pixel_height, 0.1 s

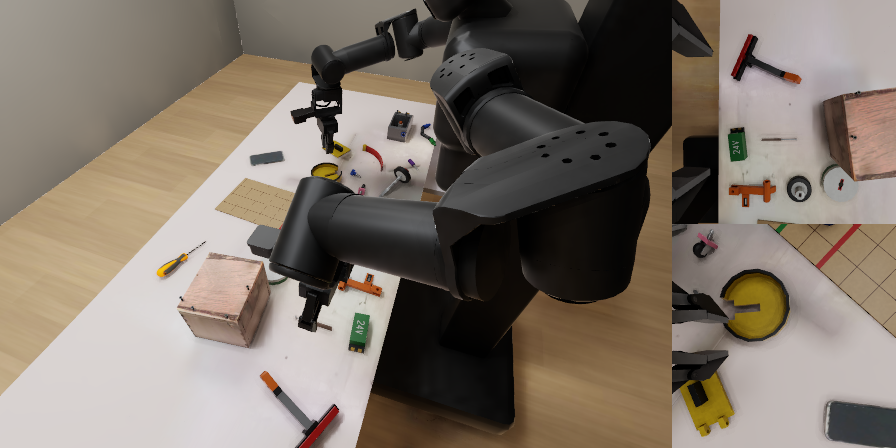R -30 745 1097, 0 100 -1, -34 1 94, 32. L -27 588 337, -5 100 2, 34 0 94, 107. Camera 851, 0 73 68, 100 0 0

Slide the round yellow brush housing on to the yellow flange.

R326148103501498499499 L321306263
